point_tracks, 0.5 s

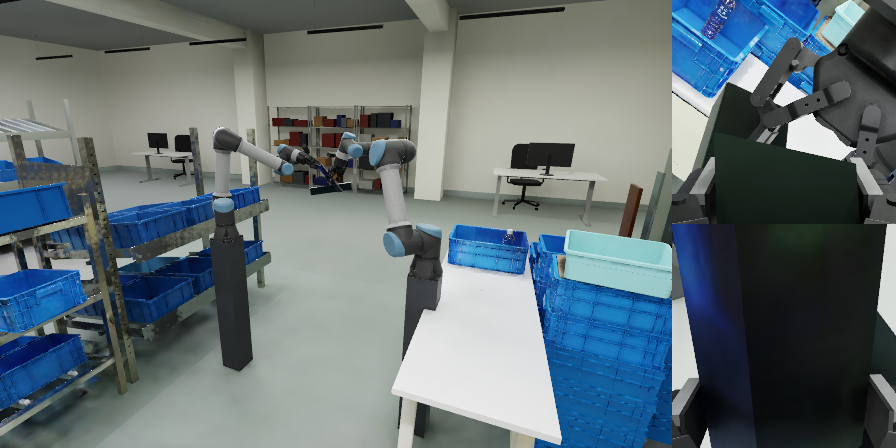R -18 -264 2204, -33 84 42, 64 -13 76, 63. L -101 -363 2254, 86 42 -28, -15 -32 -94, 48. Camera 863, 0 -96 -29
0: (339.7, 162.9, 2.154)
1: (328.6, 181.1, 2.173)
2: (337.4, 180.6, 2.236)
10: (303.8, 158.9, 2.287)
11: (318.9, 163.4, 2.222)
12: (320.9, 168.5, 2.286)

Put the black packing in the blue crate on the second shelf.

0: (339.8, 163.0, 2.154)
1: (329.7, 181.2, 2.180)
2: (336.6, 180.8, 2.229)
10: (304.0, 159.1, 2.288)
11: (319.8, 165.1, 2.243)
12: (320.5, 167.0, 2.267)
